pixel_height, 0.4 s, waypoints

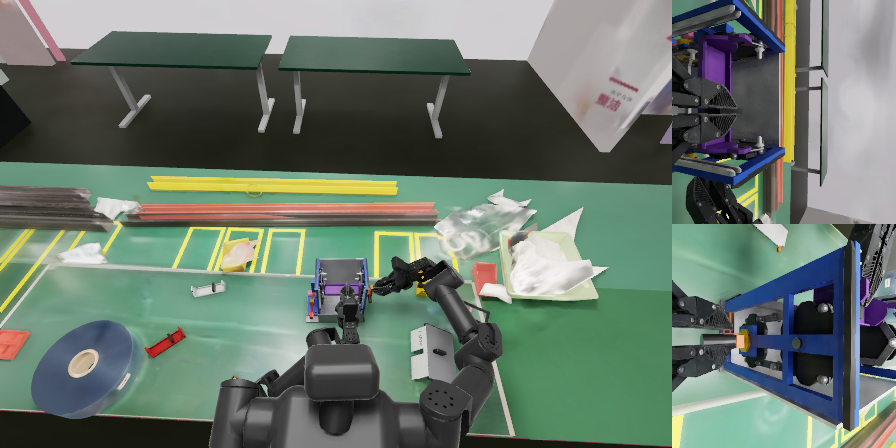R 179 1174 636, -71 71 -1, -2 0 100, 18. L 50 1071 576, 0 28 96, 100 0 0, 8. Camera 1324, 1 77 64, 100 -1 0

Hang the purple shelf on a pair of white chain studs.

R377288150500500500492 L347286255500499500492
